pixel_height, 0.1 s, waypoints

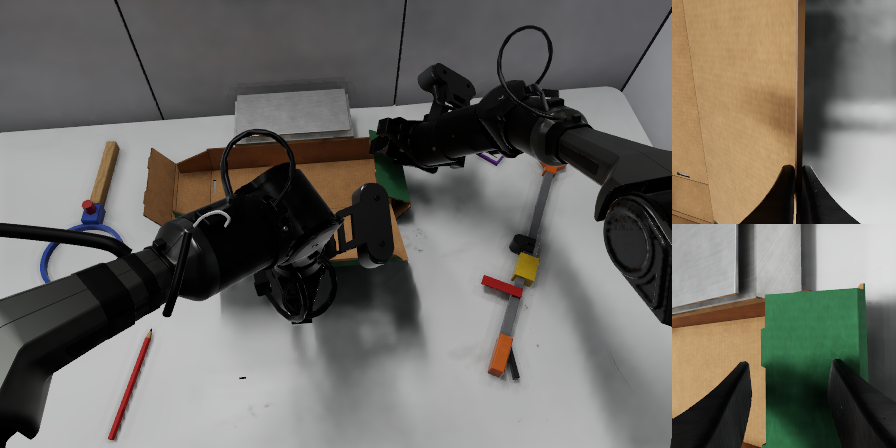R 76 596 513, -57 70 43, 80 60 9, 39. L -41 544 300, -3 94 33, 9 33 -94, 2. Camera 677, 0 84 55, 100 0 0

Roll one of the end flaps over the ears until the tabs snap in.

R381170056494499483499 L300264132500501500498
